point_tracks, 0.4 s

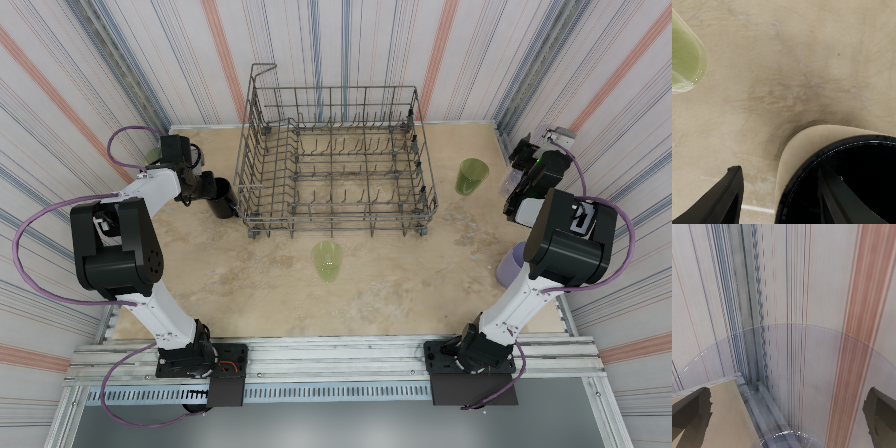R 528 -206 854, 46 -75 47, 89 40 -22, 79. L -367 -95 932, -9 0 100, 98 -17 9, 39. Camera 845, -1 -49 -87
0: (535.6, 175.3, 0.797)
1: (524.2, 136.2, 0.864)
2: (564.2, 149.9, 0.843)
10: (188.7, 184.6, 0.812)
11: (214.5, 188.1, 0.935)
12: (192.9, 191.5, 0.929)

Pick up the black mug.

0: (529.8, 182.7, 0.814)
1: (523.6, 149.6, 0.887)
2: (546.7, 157.0, 0.874)
10: (188.9, 184.7, 0.813)
11: (207.6, 189.3, 0.933)
12: (200.2, 190.4, 0.931)
